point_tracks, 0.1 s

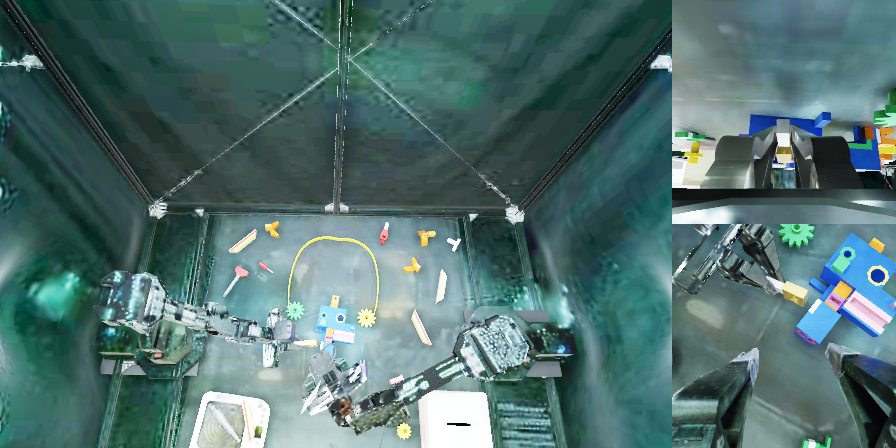R -32 368 1030, -34 -16 93, 85 -46 24, 48. L -104 335 1163, 78 32 53, 3 -88 48, 10. Camera 1231, 2 -44 -90
0: (340.1, 398.6, 0.918)
1: (311.3, 379.6, 1.022)
2: (334.7, 364.7, 1.038)
10: (261.2, 335.6, 1.099)
11: (299.3, 337.9, 1.170)
12: (298.5, 348.6, 1.156)

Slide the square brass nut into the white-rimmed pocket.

0: (340.3, 398.8, 0.917)
1: (311.1, 380.0, 1.020)
2: (335.0, 364.9, 1.036)
10: (261.1, 336.7, 1.098)
11: (299.1, 341.0, 1.166)
12: (298.5, 348.3, 1.156)
